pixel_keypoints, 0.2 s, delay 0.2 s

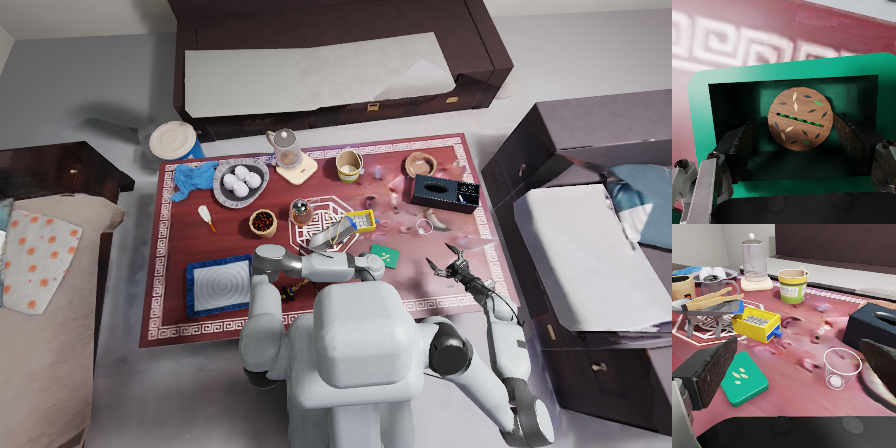R 387 103 1243, -57 -63 53, 81 -55 22, 100. L 142 315 1371, 6 52 85, -92 35 -15, 65. Camera 1411, 0 -37 -93

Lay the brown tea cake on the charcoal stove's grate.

R622572500586554499611526501 L534596501526615502541606500
